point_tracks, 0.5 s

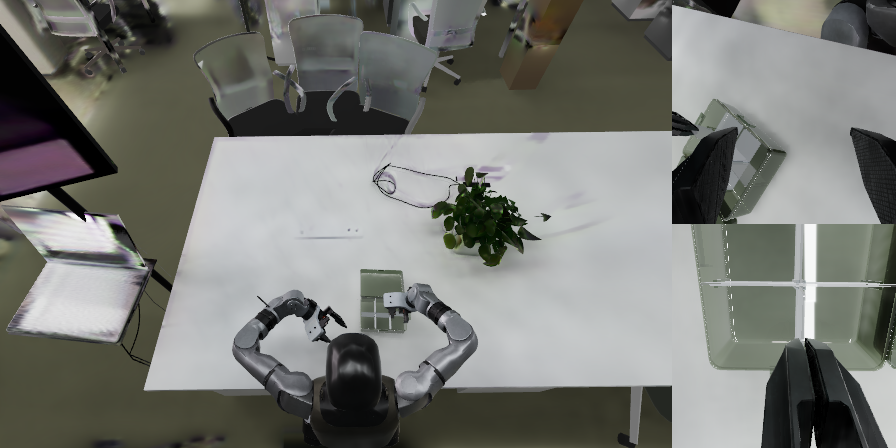R 223 303 1140, -20 53 82, 4 -84 55, 1. L 1 340 1019, 73 63 27, -68 70 19, 64. Camera 1192, -2 -55 -83
0: (414.5, 300.0, 1.041)
1: (401.0, 314.8, 1.134)
2: (400.6, 308.9, 1.145)
10: (307.2, 312.4, 0.986)
11: (327.0, 343.0, 1.027)
12: (345.8, 325.5, 1.011)

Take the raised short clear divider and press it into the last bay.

0: (413.5, 302.2, 1.055)
1: (400.5, 316.5, 1.149)
2: (400.1, 310.9, 1.160)
10: (307.2, 312.6, 0.986)
11: (327.0, 343.2, 1.027)
12: (345.9, 325.4, 1.010)
